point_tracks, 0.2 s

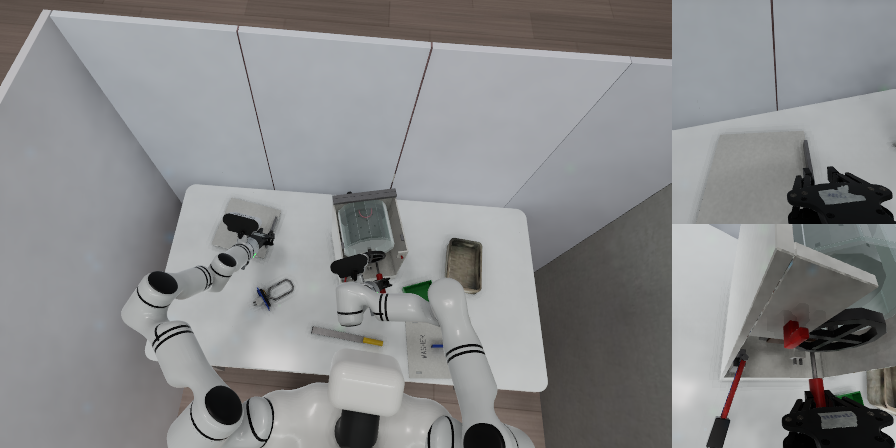R 129 172 1195, 30 -2 95, 91 -29 -30, 17. L -221 28 1273, 15 -25 96, 97 24 -9, 26. Camera 1269, 2 -41 -91
0: (370.9, 289.8, 1.081)
1: (374.0, 284.1, 1.201)
2: (386.0, 280.9, 1.190)
10: (252.2, 244.2, 1.158)
11: (272.3, 234.7, 1.271)
12: (258.5, 231.1, 1.275)

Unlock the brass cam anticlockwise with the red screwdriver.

0: (364.2, 291.7, 1.088)
1: (376.7, 283.6, 1.200)
2: (382.7, 281.7, 1.191)
10: (252.2, 244.2, 1.158)
11: (272.4, 234.6, 1.271)
12: (258.6, 231.1, 1.275)
